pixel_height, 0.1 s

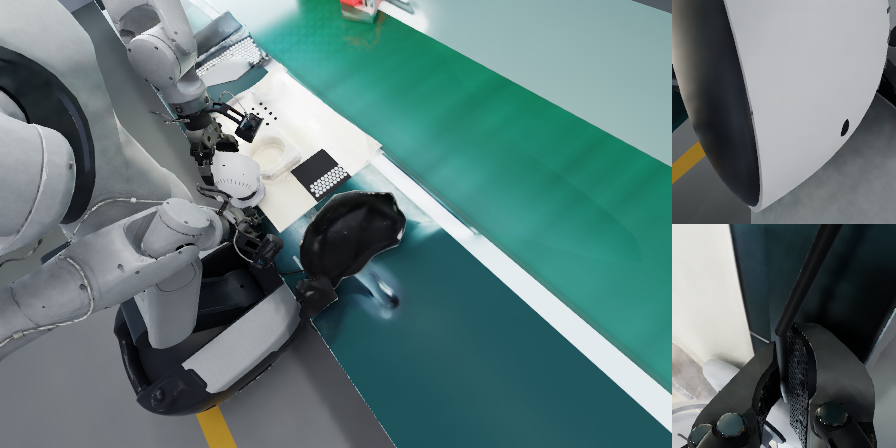R -300 614 317, 19 85 49, -68 47 -56, 3. L -360 515 414, -5 96 -29, -5 -29 -96, 108. Camera 625, -15 89 43, 99 16 0

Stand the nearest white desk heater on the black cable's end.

R257221011500500500497 L221168110500500500513
